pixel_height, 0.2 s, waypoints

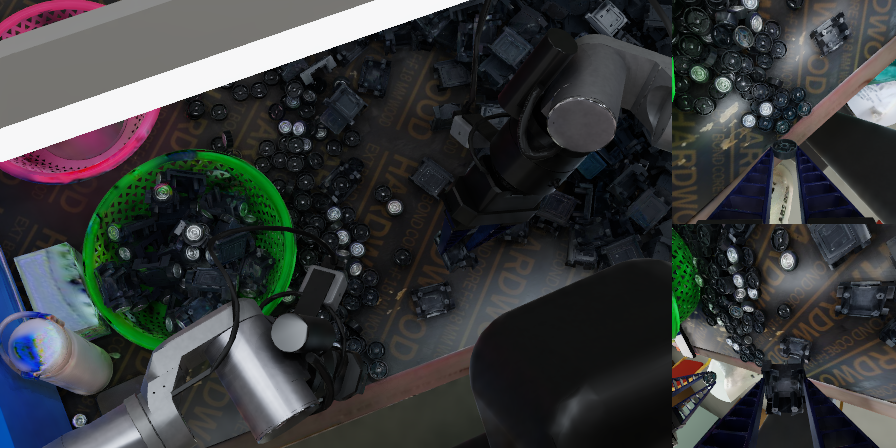R 148 1098 288, -41 87 -28, 86 47 21, 40. L -3 1115 141, 27 95 16, 93 -21 -31, 23. Camera 1211, 0 96 28, 100 0 0

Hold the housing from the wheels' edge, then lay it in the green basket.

R440238125488512510475 L342359104501493496481
